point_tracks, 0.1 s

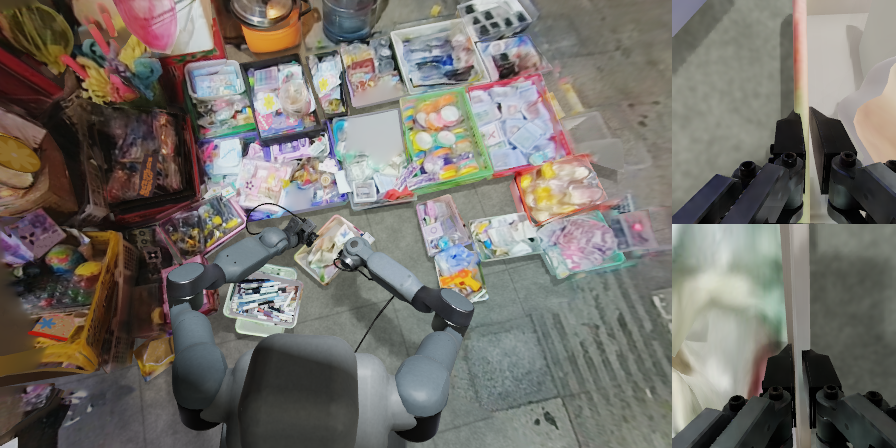R 35 157 1551, -12 24 96, 73 68 -7, 7. L -76 46 1589, 46 -4 89, 71 61 -34, 7. Camera 1576, 2 -32 -95
0: (349.5, 258.9, 1.435)
1: (342.4, 261.1, 1.552)
2: (347.3, 265.7, 1.550)
10: (301.3, 237.4, 1.483)
11: (319.6, 237.3, 1.584)
12: (315.0, 233.2, 1.593)

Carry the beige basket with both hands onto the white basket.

0: (349.6, 258.4, 1.434)
1: (343.1, 261.2, 1.551)
2: (346.8, 264.7, 1.549)
10: (301.6, 237.8, 1.482)
11: (319.3, 237.0, 1.585)
12: (315.8, 234.0, 1.592)
